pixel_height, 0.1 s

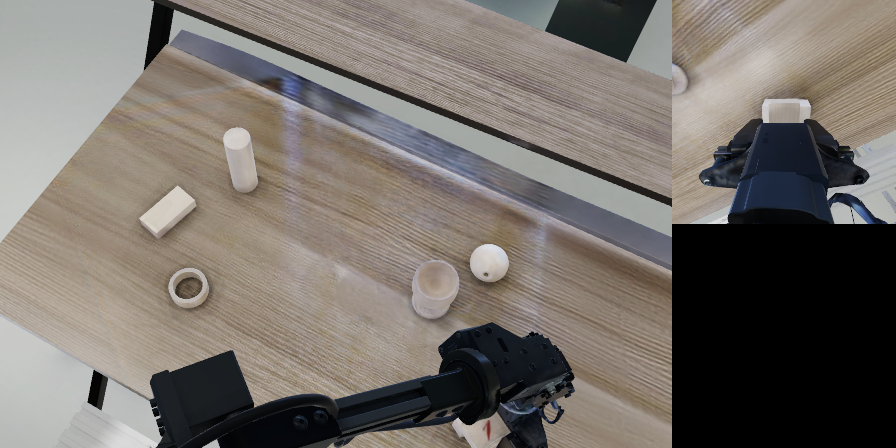R 149 727 190, 0 100 0, 50 1 -86, 43. Camera 810, 0 88 48, 100 0 0

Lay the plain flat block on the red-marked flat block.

R505411099500500498512
